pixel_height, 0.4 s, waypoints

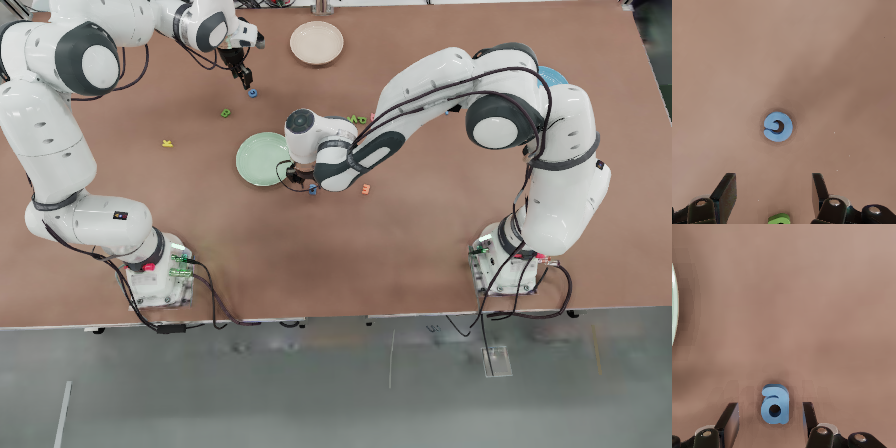R -76 1086 487, 1 100 -2, 100 -1 -6, 48. L -318 1031 846, 0 100 -1, 68 -1 -74, 54. Camera 1122, 0 95 31, 100 0 0

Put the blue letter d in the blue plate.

R311190004500500500501 L241081091500500500499
